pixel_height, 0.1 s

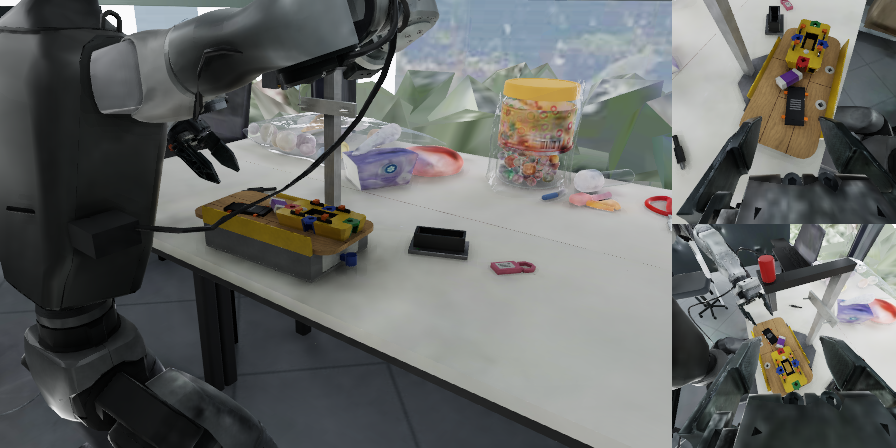R -12 92 713, -48 48 74, 84 1 54, 64. L -174 251 817, 71 68 -21, -27 -1 -96, 63. Camera 359, 0 38 92, 100 0 0

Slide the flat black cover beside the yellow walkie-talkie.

R344098242491508497520 L229175103503504507499
